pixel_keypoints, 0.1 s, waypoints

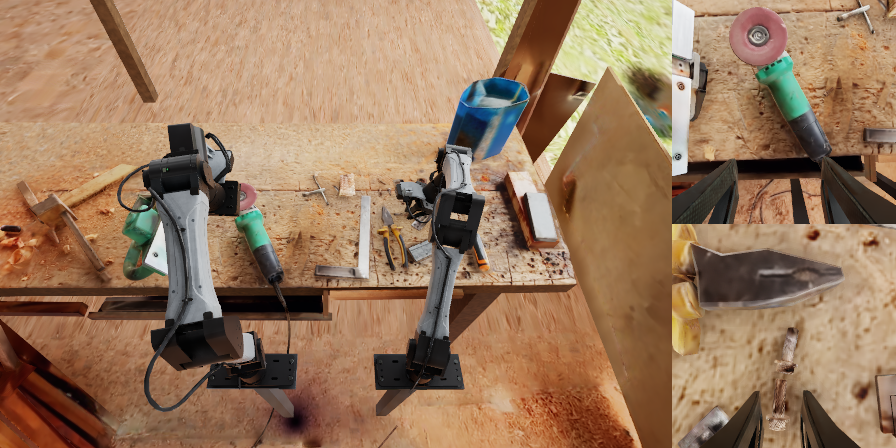R 230 -34 1111, -49 54 68, -11 -82 57, 25. L -241 -42 769, -1 12 99, 100 2 1, 51. Camera 918, 1 -56 -83

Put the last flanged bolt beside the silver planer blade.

R601431471577479472574458477 L370454499408472499372471499
